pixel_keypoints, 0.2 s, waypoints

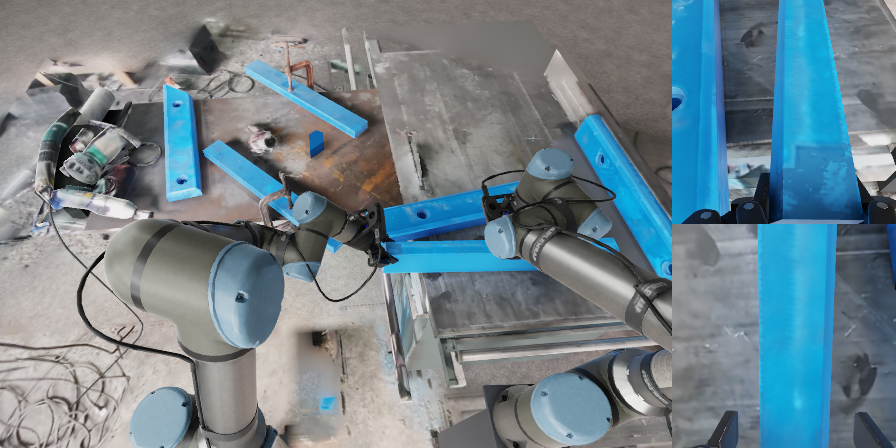R 436 53 1015, 1 55 83, -2 -83 55, 77. L 152 75 1040, 72 37 59, 3 83 -56, 50. Camera 995, -1 -56 -83

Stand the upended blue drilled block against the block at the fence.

R679495509667555510659512505 L526518500556548511555534490
